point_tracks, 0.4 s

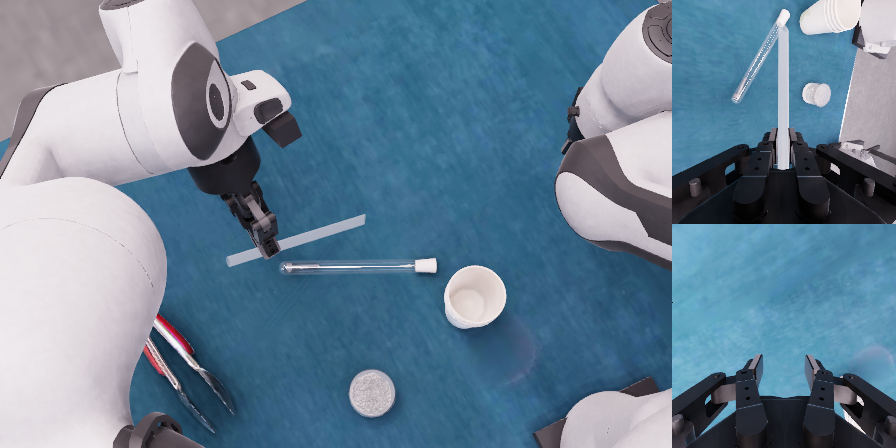R 289 -69 1009, 0 28 96, 2 96 -28, 44. L -83 17 960, 28 68 68, 49 50 -71, 11. Camera 1112, 0 -28 -96
0: (606.5, 128.8, 0.893)
1: (572.7, 142.5, 1.018)
2: (577.9, 192.3, 1.000)
10: (224.5, 163.1, 0.878)
11: (269.5, 246.1, 0.949)
12: (257.9, 232.2, 0.971)

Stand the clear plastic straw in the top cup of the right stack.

0: (606.5, 128.9, 0.893)
1: (572.7, 142.4, 1.017)
2: (577.9, 192.2, 1.000)
10: (346.9, 161.8, 0.834)
11: (384.3, 257.4, 0.892)
12: (367.6, 256.2, 0.902)
